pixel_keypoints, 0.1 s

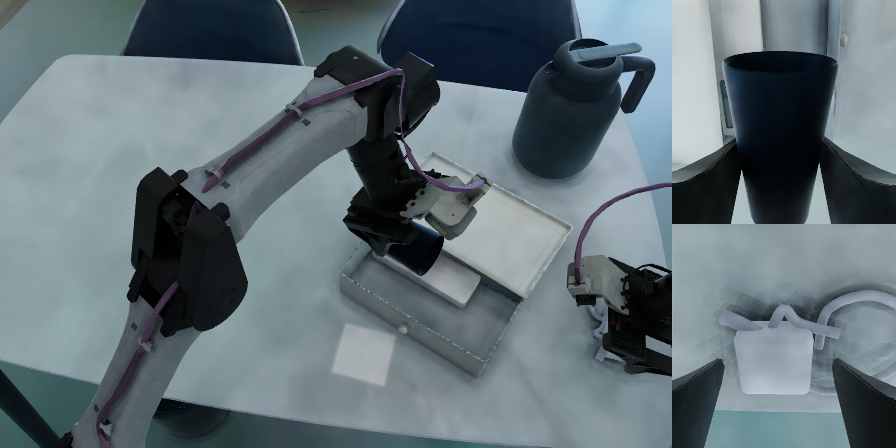R 408 161 776, -28 47 84, 27 -80 54, 83. L 78 15 747, 40 72 57, -60 67 -43, 54. Camera 766, -3 -56 -83

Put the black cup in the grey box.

R856628500790727498789622501 L526419491553538500567513477
